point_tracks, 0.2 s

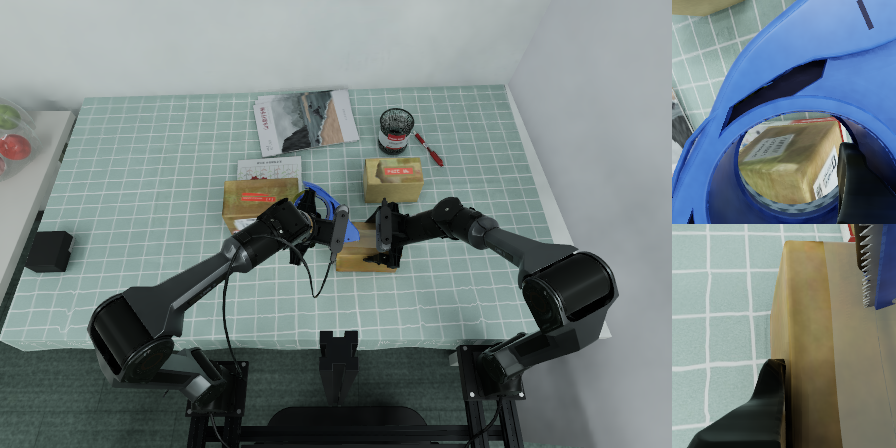R 75 39 883, -67 23 71, 4 -94 35, 81. L -55 11 816, 10 5 99, -21 98 -3, 19. Camera 891, 1 -46 -89
0: (410.9, 229.4, 0.798)
1: (368.5, 262.6, 0.865)
2: (368.8, 220.6, 0.900)
10: (298.8, 226.8, 0.696)
11: (307.9, 238.2, 0.815)
12: (311.7, 220.3, 0.816)

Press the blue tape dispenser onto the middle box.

0: (410.9, 229.5, 0.798)
1: (368.5, 257.5, 0.869)
2: (368.8, 225.4, 0.896)
10: (299.3, 227.8, 0.700)
11: (308.6, 236.7, 0.819)
12: (311.2, 225.1, 0.820)
